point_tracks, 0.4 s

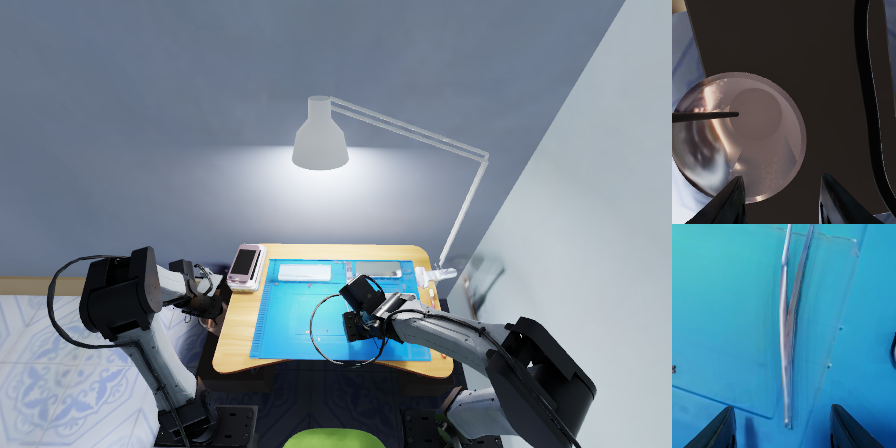R 51 264 771, -23 39 89, 95 -10 29, 45. L -383 269 939, 7 43 90, 98 13 -13, 37. Camera 795, -1 -65 -76
0: (371.1, 321.8, 0.663)
1: (343.7, 328.7, 0.761)
2: (367.3, 323.8, 0.780)
10: (195.6, 302.2, 0.831)
11: (222.8, 311.0, 0.935)
12: (205.9, 308.0, 0.943)

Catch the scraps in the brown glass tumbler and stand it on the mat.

0: (369.8, 324.3, 0.674)
1: (342.5, 329.6, 0.773)
2: (365.6, 325.0, 0.792)
10: (207.8, 310.2, 0.879)
11: (232.7, 316.3, 0.985)
12: (216.8, 313.3, 0.993)
